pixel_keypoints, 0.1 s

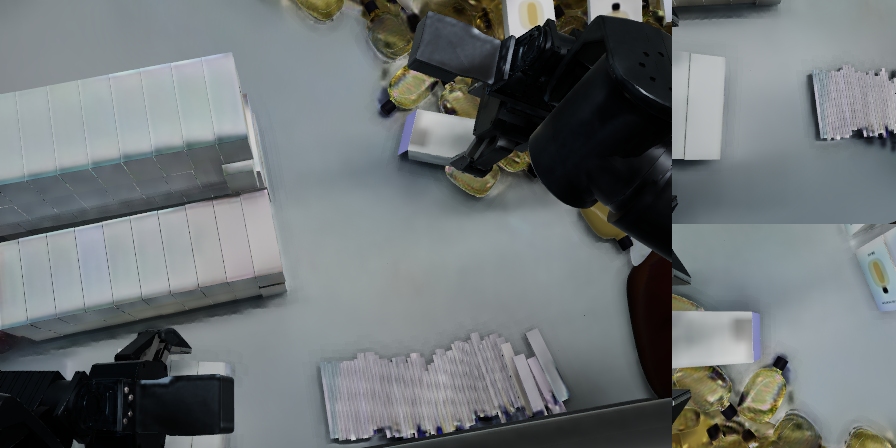R 147 -102 865, -28 14 95, 27 -94 22, 77. L -152 186 804, 36 22 91, 1 97 -24, 107. Camera 902, 0 -25 -97

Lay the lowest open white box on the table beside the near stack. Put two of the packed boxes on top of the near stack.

R686310505622419505642303504 L283768507349863507357679506
